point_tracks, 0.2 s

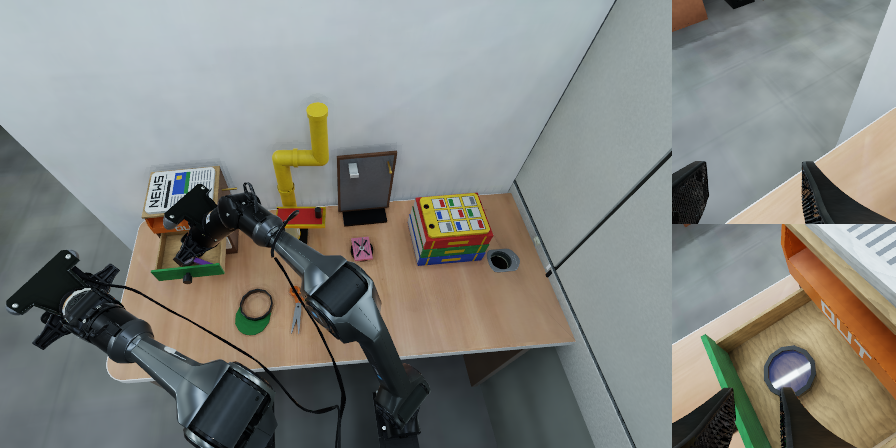R -323 45 848, -67 32 67, 39 -61 69, 26. L -494 141 719, -65 5 76, 49 -74 47, 53. Camera 916, -2 -55 -83
0: (214.9, 227.2, 0.768)
1: (183.2, 251.3, 0.832)
2: (196.9, 237.7, 0.864)
10: (82.2, 306.6, 0.628)
11: (87.8, 283.7, 0.736)
12: (56.4, 315.8, 0.702)

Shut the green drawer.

0: (212.9, 236.8, 0.762)
1: (182.8, 256.7, 0.832)
2: (195.3, 244.4, 0.859)
10: (82.2, 306.6, 0.628)
11: (87.8, 283.5, 0.736)
12: (56.3, 315.8, 0.701)
